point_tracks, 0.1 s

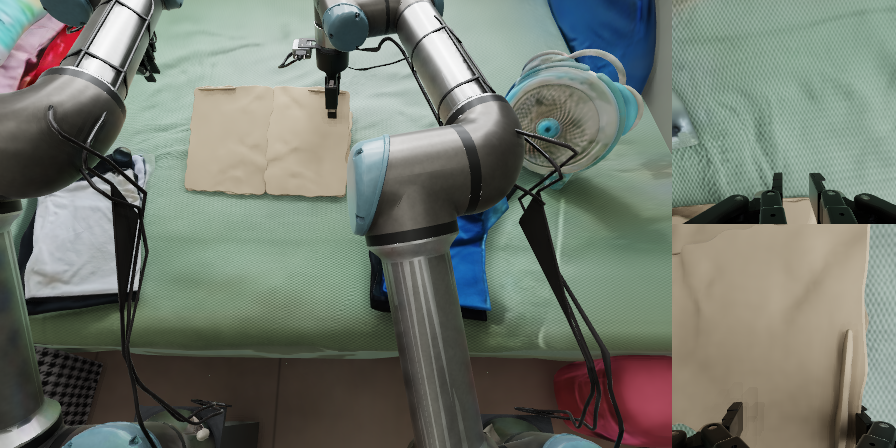R -7 -302 962, 1 57 82, 6 -82 57, 84. L -456 -374 929, 2 45 89, 12 -89 44, 25. Camera 814, -1 -45 -89
0: (332.7, 63.0, 0.864)
1: (332.2, 119.5, 0.933)
2: (334.7, 93.7, 0.992)
10: (126.9, 29.0, 0.822)
11: (155.0, 66.7, 0.939)
12: (148.8, 79.6, 0.919)

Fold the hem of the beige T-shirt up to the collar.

0: (333.6, 76.3, 0.915)
1: (333.0, 129.1, 0.984)
2: (335.3, 103.8, 1.044)
10: (127.1, 29.0, 0.822)
11: (155.1, 66.8, 0.939)
12: (149.0, 79.6, 0.920)
